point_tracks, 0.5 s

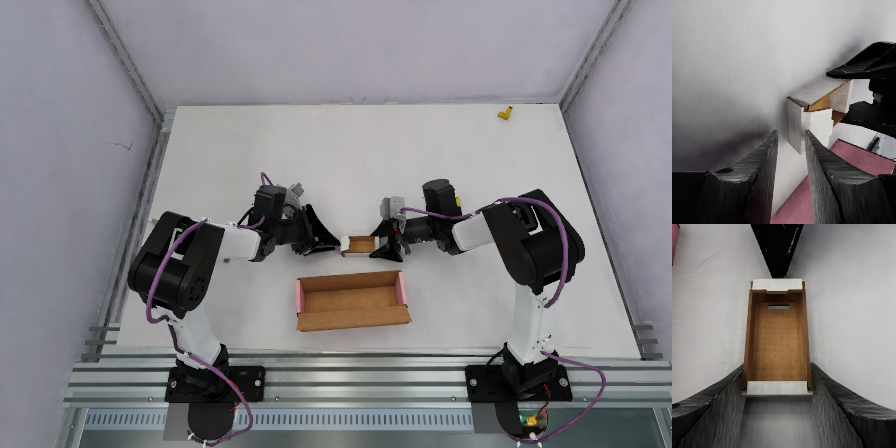R 87 50 1039, -94 17 30, 0 -87 50, 45. L -9 43 1039, 76 -5 65, 58 -42 -70, 20. Camera 946, -4 -50 -87
0: (424.3, 237.0, 1.003)
1: (373.8, 257.7, 1.023)
2: (372.7, 233.1, 1.055)
10: (289.9, 246.7, 0.961)
11: (337.0, 239.1, 1.025)
12: (327.3, 245.6, 1.053)

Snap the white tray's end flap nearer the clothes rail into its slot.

0: (424.8, 236.0, 1.003)
1: (374.1, 255.1, 1.025)
2: (373.4, 233.1, 1.054)
10: (293.2, 245.7, 0.958)
11: (340.4, 238.1, 1.022)
12: (330.2, 245.0, 1.051)
